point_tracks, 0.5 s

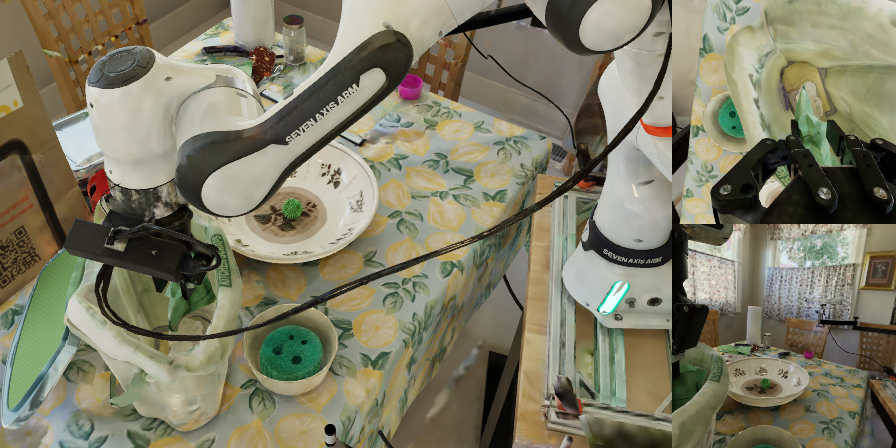R -214 82 952, -1 69 72, -96 -22 20, 35. Camera 977, 1 -69 -72
0: (159.2, 223.0, 0.865)
1: (193.7, 290.4, 0.947)
2: (155.9, 280.8, 0.957)

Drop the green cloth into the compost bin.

0: (157.4, 212.1, 0.852)
1: (208.0, 285.3, 0.929)
2: (139.3, 268.1, 0.948)
